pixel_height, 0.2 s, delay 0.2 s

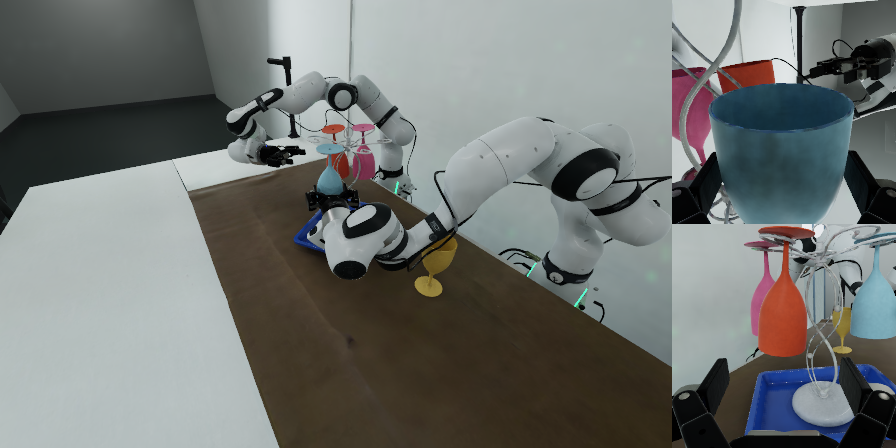R -141 400 997, 89 -11 -44, -44 7 -90, 87. L -22 396 753, -14 -6 99, -99 -3 -15, 87. Camera 616, 0 58 81, 100 1 0

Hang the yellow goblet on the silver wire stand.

R299157216500500500501 L333196215500500500501
